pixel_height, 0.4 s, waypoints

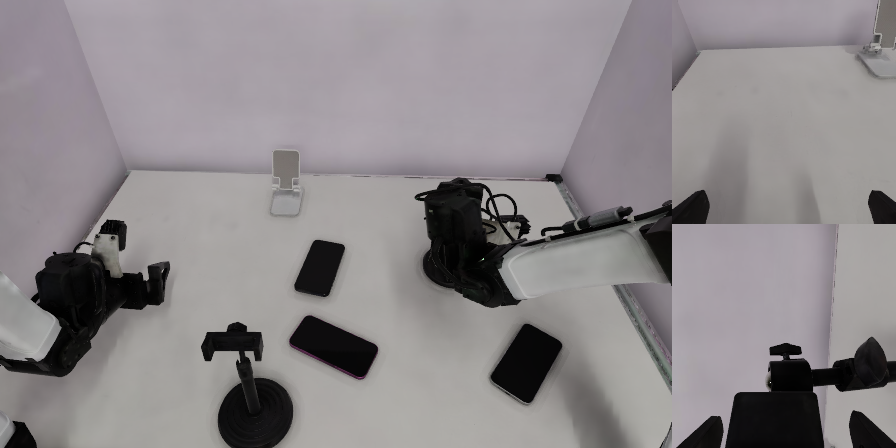R 214 481 597, 30 17 94, 1 98 -18, 76. L -352 593 549, 11 33 94, 99 -1 -11, 94. Camera 676, 0 67 75, 100 -1 0

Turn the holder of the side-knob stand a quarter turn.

R459199198502498501499
